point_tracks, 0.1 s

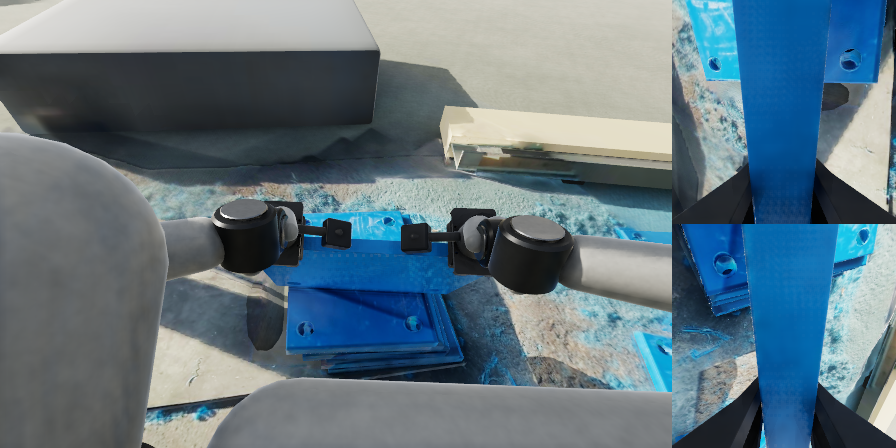R 215 51 578, 8 30 95, 6 -95 30, 26. L -84 42 593, 3 33 94, -5 94 -32, 25. Base. Camera 942, 3 -69 -72
0: (482.7, 235.2, 0.464)
1: (459.9, 266.6, 0.571)
2: (458.5, 240.8, 0.585)
10: (276.0, 225.6, 0.479)
11: (288.0, 259.5, 0.586)
12: (290.4, 235.3, 0.600)
base: (0.000, 0.000, 0.000)

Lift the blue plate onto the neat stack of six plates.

0: (484.6, 255.2, 0.455)
1: (460.3, 270.3, 0.569)
2: (460.0, 258.7, 0.574)
10: (274.9, 244.4, 0.471)
11: (288.0, 263.2, 0.584)
12: (289.0, 252.0, 0.589)
base: (0.000, 0.000, -0.001)
